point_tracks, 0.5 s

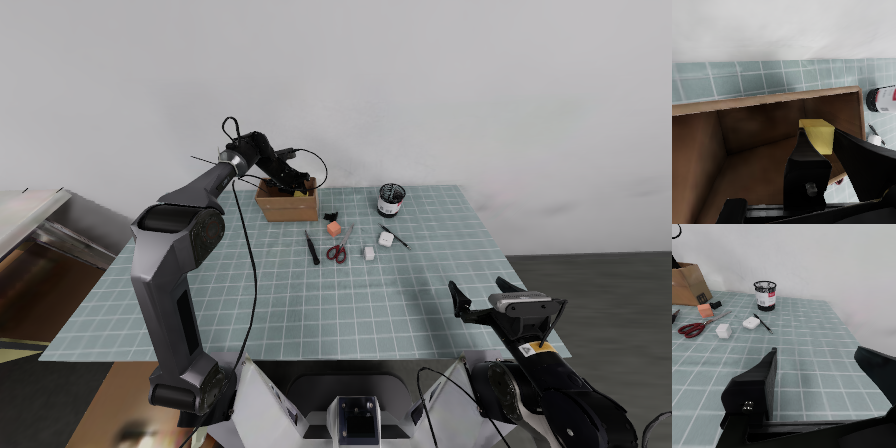R 323 140 439, -1 -51 86, 99 -10 -5, 100. L -125 -111 652, 34 35 88, 94 -7 -33, 33. Camera 564, -2 -61 -79
0: (521.4, 338.7, 0.336)
1: (450.5, 287.2, 0.442)
2: (504.3, 282.8, 0.437)
10: (278.0, 170.5, 0.547)
11: (306.2, 190.3, 0.643)
12: (292.6, 192.4, 0.661)

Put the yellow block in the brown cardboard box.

10: (282.5, 180.1, 0.594)
11: (305.2, 198.1, 0.693)
12: (300.4, 199.2, 0.700)
